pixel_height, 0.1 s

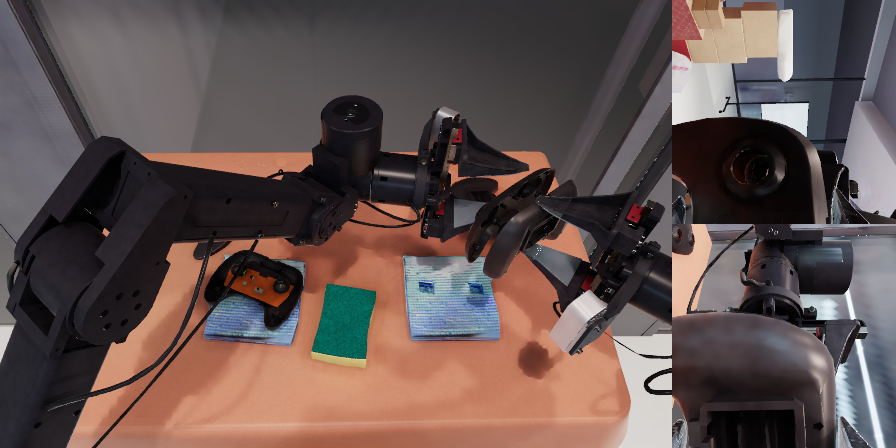R 215 438 340, -80 1 60, 0 -100 1, 69. L 187 439 388, 99 0 -15, 0 -100 0, 68. Camera 649, 0 79 62, 100 0 0

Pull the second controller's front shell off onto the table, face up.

R544226212501500500459 L513196211500501500459
